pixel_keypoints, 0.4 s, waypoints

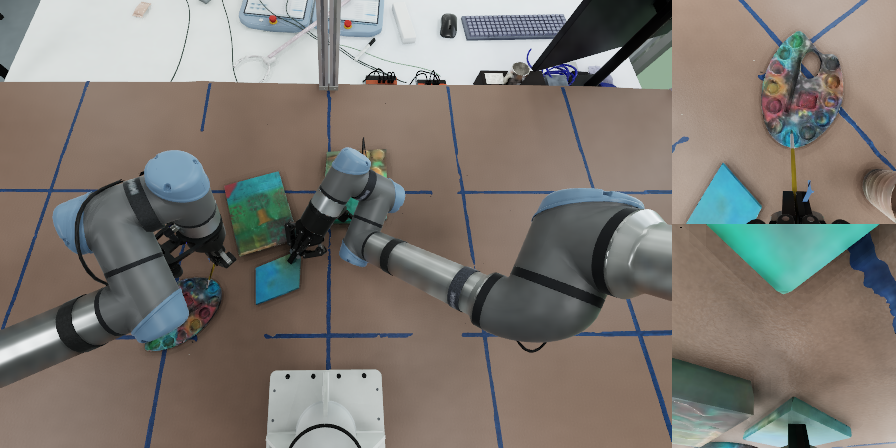R -113 91 819, -50 76 42, 77 61 -20, 0. L -272 78 708, -16 47 87, -77 -61 20, 5. Camera 829, 2 -34 -94

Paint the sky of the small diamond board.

R479502502454548505461558503 L367516489377548490382555492
